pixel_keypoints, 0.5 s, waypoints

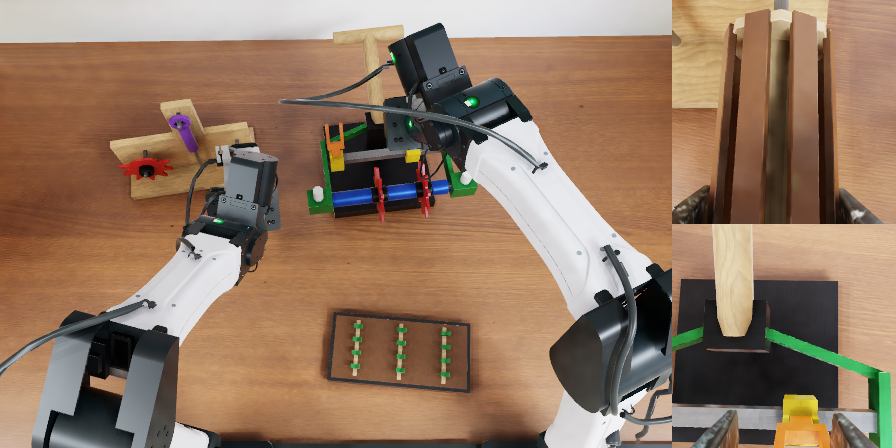R 107 -144 786, -8 -18 98, 99 -12 5, 34. L -148 -43 886, -17 -29 94, 98 -11 15, 43. Camera 881, -2 -37 -93

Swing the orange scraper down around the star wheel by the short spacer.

R603364512572363511595359509 L408465517422433514391438516
